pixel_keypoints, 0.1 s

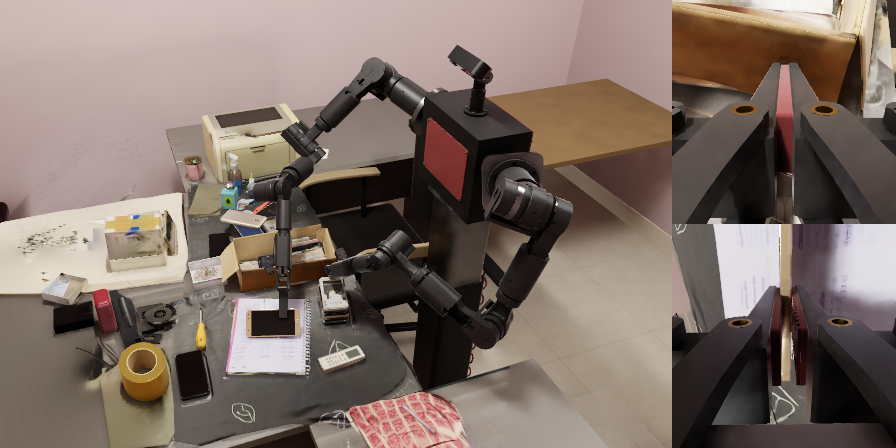R -149 250 1792, 1 98 -19, 0 19 98, 5. L -24 140 1956, -39 13 91, 87 -27 41, 0. Camera 1282, 0 -83 -56

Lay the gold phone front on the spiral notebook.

R448569501448632503448632499 L508564500
